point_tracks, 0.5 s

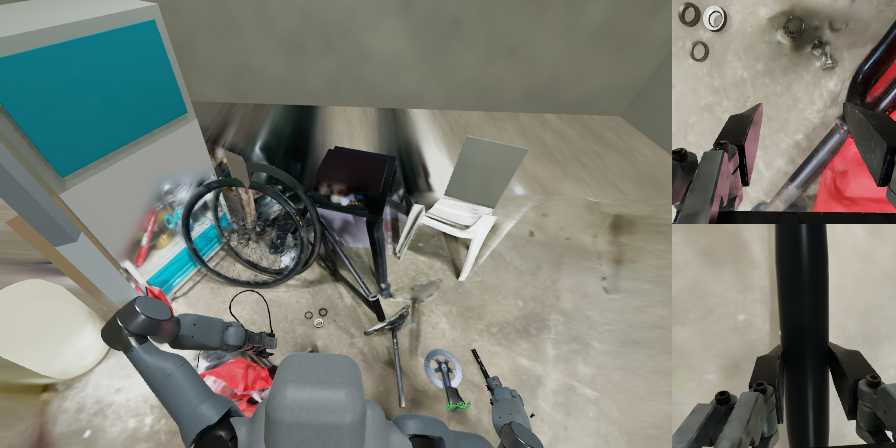R 741 805 1329, 35 49 80, 90 -40 -15, 29. L -265 525 1253, 33 46 82, -2 88 -48, 52. Camera 1555, 3 -68 -73
0: (502.3, 401.5, 1.234)
1: (494.4, 403.5, 1.333)
2: (505.0, 400.1, 1.325)
10: (258.6, 343.4, 1.154)
11: (272.9, 356.2, 1.235)
12: (275.0, 337.9, 1.270)

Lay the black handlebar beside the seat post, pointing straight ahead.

0: (503.2, 398.2, 1.218)
1: (498.3, 399.4, 1.315)
2: (502.7, 398.0, 1.312)
10: (258.6, 343.5, 1.154)
11: (272.9, 356.3, 1.235)
12: (275.0, 338.0, 1.270)
